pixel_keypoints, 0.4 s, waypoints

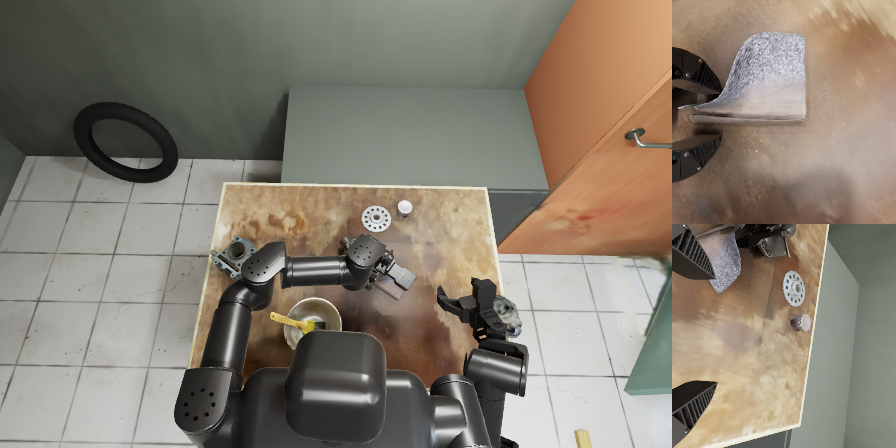R 345 169 1136, -19 -46 87, 97 -20 10, 94. L 120 181 1269, 3 45 89, -60 72 -34, 44. Camera 1242, 1 -43 -90

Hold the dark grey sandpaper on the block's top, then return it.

L538563499535587504539577494
